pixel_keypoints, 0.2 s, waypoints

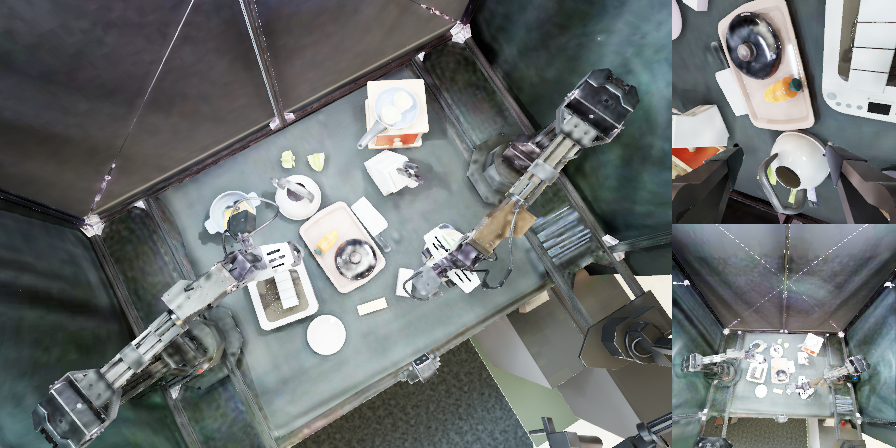R 235 104 990, -20 33 92, 57 80 -16, 45. L -109 74 943, 41 -12 91, -84 33 42, 60. Camera 1127, 0 -19 -98

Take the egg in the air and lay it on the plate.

R625552485592567478596577486 L430588490449573491479559481
